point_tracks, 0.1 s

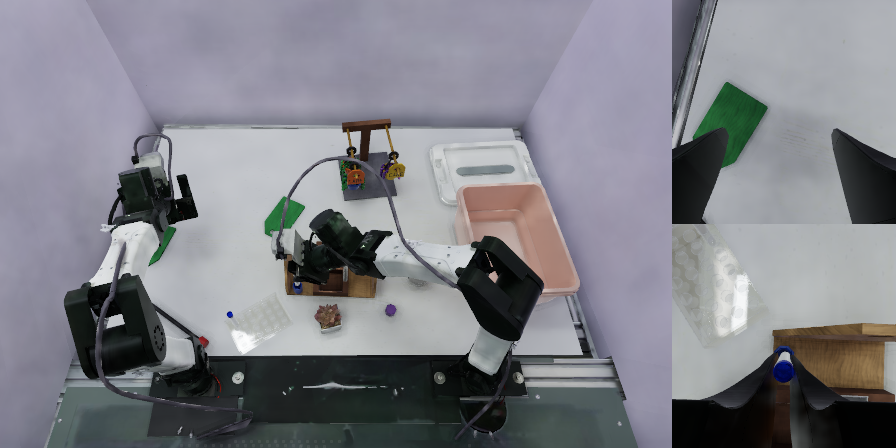R -89 117 932, -79 30 54, 1 -87 49, 11. L -402 -34 985, -21 -30 93, 96 -23 15, 92. Camera 948, 0 -52 -86
0: (338.7, 262.5, 0.867)
1: (296.7, 281.8, 0.925)
2: (297.4, 269.2, 0.940)
10: (159.6, 224.9, 0.874)
11: (192.5, 204.5, 0.993)
12: (144.9, 215.1, 0.977)

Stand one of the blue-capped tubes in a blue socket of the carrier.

0: (337.5, 264.2, 0.871)
1: (296.2, 282.0, 0.931)
2: (296.7, 273.9, 0.941)
10: (159.5, 224.8, 0.874)
11: (192.5, 204.5, 0.993)
12: (144.9, 215.2, 0.977)
